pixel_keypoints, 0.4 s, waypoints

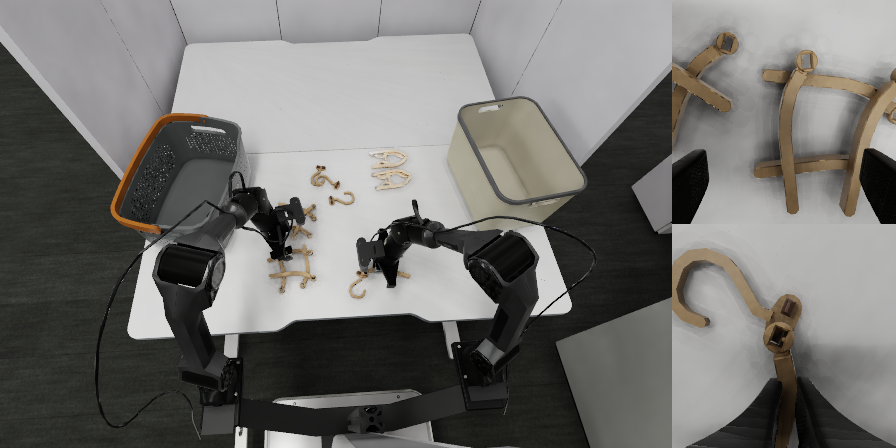R 116 122 1029, -22 50 84, -8 -86 50, 10. L -141 52 1012, 22 48 85, 29 80 -52, 89. Camera 993, 0 -48 -88

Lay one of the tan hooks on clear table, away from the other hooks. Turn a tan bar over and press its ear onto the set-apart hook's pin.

R556539506542573506542563502 L432497500453556498444502502
